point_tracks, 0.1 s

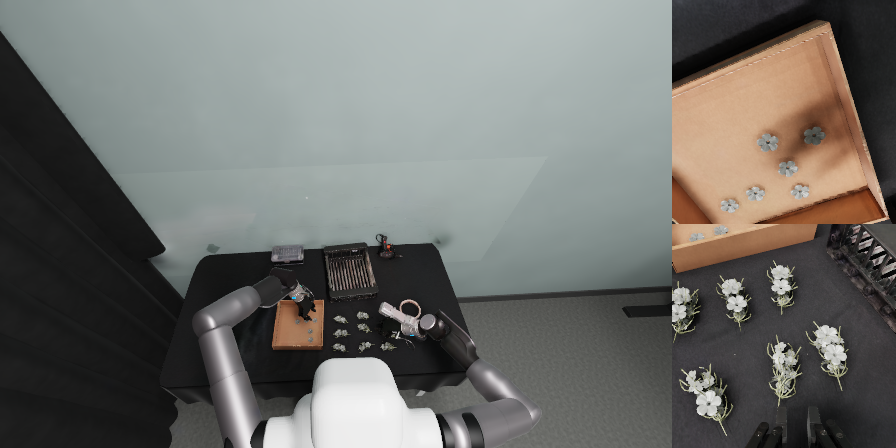R 172 431 1238, -68 22 70, 39 -70 60, 15. L -105 382 1249, 25 70 67, 36 -71 61, 34. Camera 1277, -1 -65 -76
0: (400.8, 327.3, 1.154)
1: (375.7, 330.4, 1.228)
2: (378.3, 322.8, 1.249)
10: (302.0, 299.1, 1.168)
11: (313.8, 308.4, 1.265)
12: (308.5, 319.9, 1.232)

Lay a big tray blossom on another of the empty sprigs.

0: (401.0, 329.6, 1.149)
1: (376.0, 332.2, 1.224)
2: (378.8, 324.5, 1.245)
10: (300.8, 300.1, 1.172)
11: (312.7, 309.3, 1.269)
12: (307.4, 320.8, 1.236)
